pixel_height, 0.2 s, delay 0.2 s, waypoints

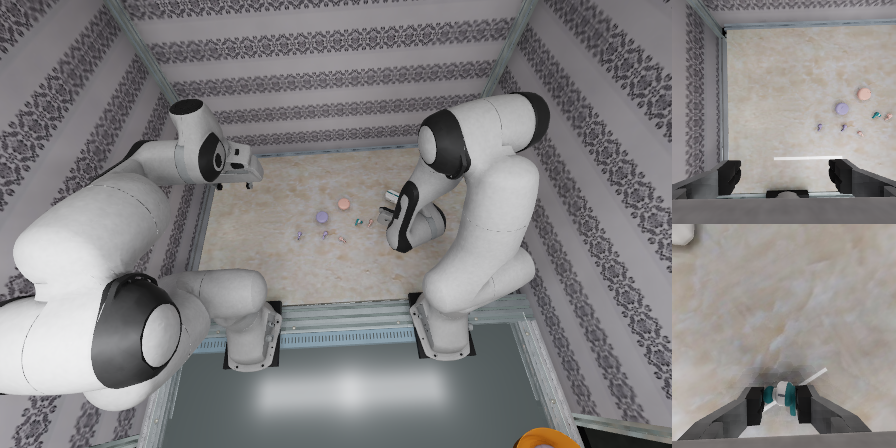R 210 961 494, 1 100 -1, 88 -1 -48, 25. L -336 653 508, -1 100 2, 100 1 3, 78. Camera 981, -4 87 49, 100 5 0

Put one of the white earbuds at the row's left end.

R387227054500500500497
